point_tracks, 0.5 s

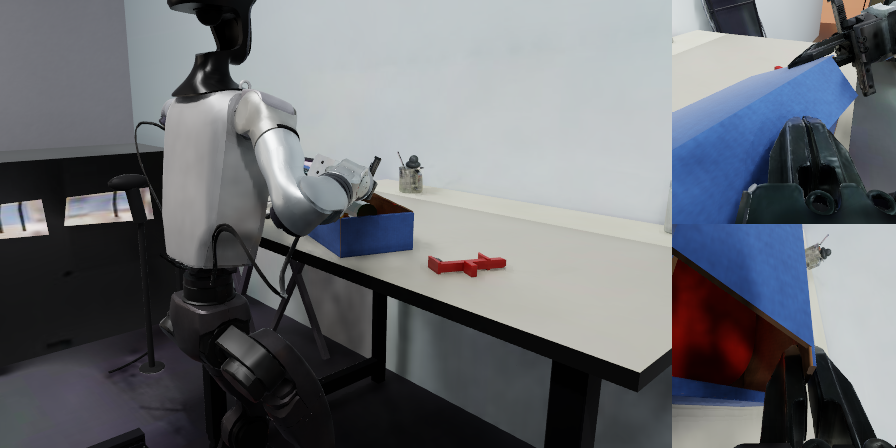R 53 -69 1112, 19 3 98, 42 -91 -5, 3. L -47 -94 1170, 86 26 -44, -49 19 -85, 0. Camera 317, 0 -97 -23
0: (353.3, 182.2, 0.994)
1: (360.8, 193.8, 1.112)
2: (365.7, 183.2, 1.111)
10: (265.5, 165.5, 1.223)
11: (310.4, 178.6, 1.161)
12: (315.6, 177.4, 1.178)

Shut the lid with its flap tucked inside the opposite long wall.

0: (351.0, 188.8, 0.995)
1: (360.1, 197.0, 1.113)
2: (363.9, 187.3, 1.111)
10: (273.9, 186.7, 1.240)
11: (318.9, 195.5, 1.174)
12: (324.0, 194.0, 1.191)
